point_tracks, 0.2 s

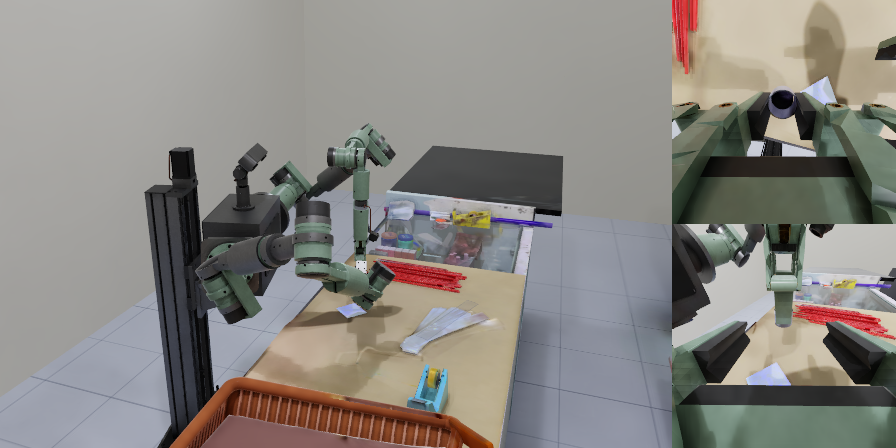R 72 145 1694, 4 -9 100, 100 1 -4, 74. L 71 127 1764, 0 94 34, -3 34 -94, 25. Base. Head 0 41. Camera 835, 0 -94 -34
0: (361.4, 282.7, 1.574)
1: (344.8, 274.6, 1.695)
2: (377.5, 274.9, 1.692)
10: (360.4, 228.8, 1.723)
11: (359.8, 269.6, 1.743)
12: (359.6, 263.5, 1.785)
base: (0.000, 0.000, 0.000)
head: (0.000, 0.721)

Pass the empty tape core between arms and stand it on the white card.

0: (361.9, 280.5, 1.597)
1: (350.2, 273.2, 1.718)
2: (373.1, 273.3, 1.715)
10: (360.4, 228.8, 1.723)
11: (359.8, 269.3, 1.746)
12: (359.6, 263.8, 1.783)
base: (0.000, 0.000, -0.002)
head: (0.000, 0.719)
